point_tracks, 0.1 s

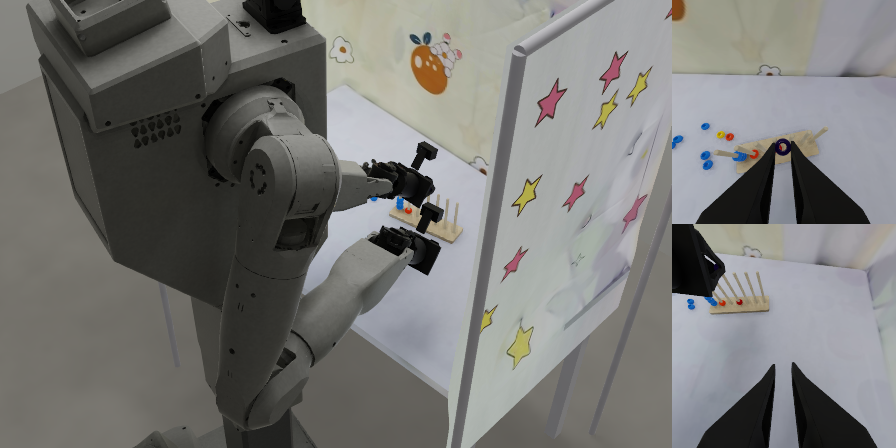R 203 63 1986, 45 8 89, 79 43 -44, 19. L 217 -84 2158, 58 6 81, 69 50 -53, 18. Base. Camera 1563, 0 -72 -69
0: (408.1, 250.0, 1.880)
1: (421.7, 249.0, 1.995)
2: (436.6, 256.9, 1.978)
10: (401.4, 183.9, 2.060)
11: (433.9, 192.4, 2.148)
12: (422.1, 184.8, 2.168)
base: (0.000, 0.000, 0.000)

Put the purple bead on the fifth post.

0: (408.1, 250.0, 1.880)
1: (421.4, 248.8, 1.995)
2: (436.9, 257.0, 1.978)
10: (403.1, 184.3, 2.063)
11: (435.2, 192.5, 2.151)
12: (424.0, 185.4, 2.170)
